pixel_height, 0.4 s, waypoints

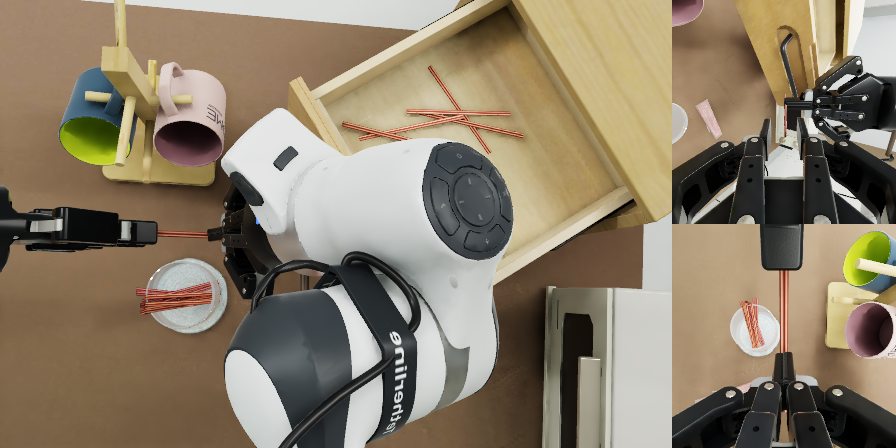R -54 680 54, -49 87 -1, -1 0 100, 3. L -130 651 51, 87 50 0, 50 -87 0, 28. Camera 1010, 9 99 10, 100 -9 0

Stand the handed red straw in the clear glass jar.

R222235331500500500497 L138235360500500500472
